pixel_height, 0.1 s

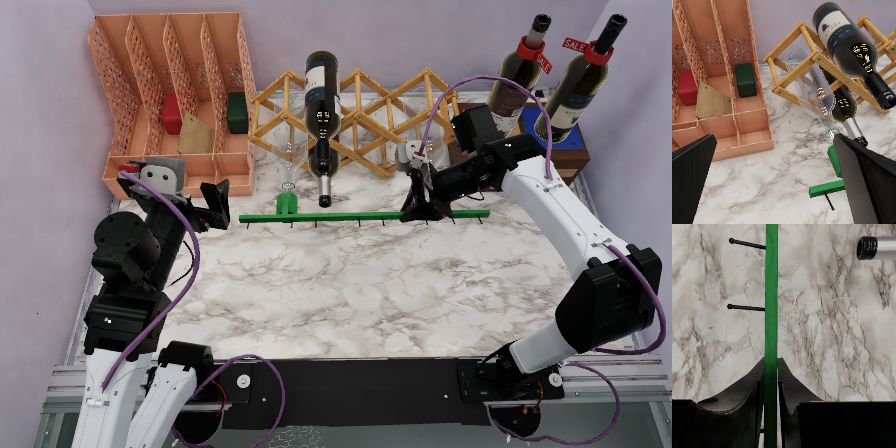R 130 740 436, -83 56 -6, -4 5 100, 8. L -218 601 418, 18 0 98, 98 0 -18, 86. Camera 941, 0 87 49, 100 0 0

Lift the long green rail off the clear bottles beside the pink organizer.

R404224201504501501492 L197180340
